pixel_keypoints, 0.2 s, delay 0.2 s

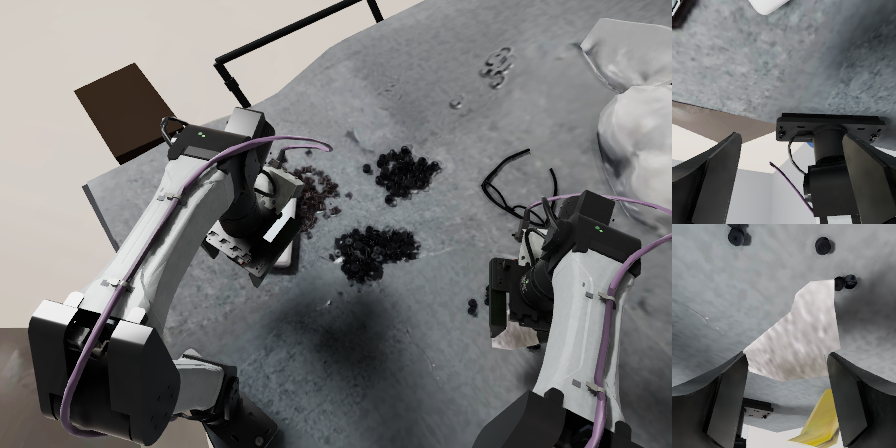R 276 163 712, 0 43 90, 99 13 -6, 65. L -151 61 715, 0 45 89, 83 50 -25, 82. Camera 814, 0 -43 -90

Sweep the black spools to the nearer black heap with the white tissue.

R762646488698681482750674492 L385508500430586499376533501
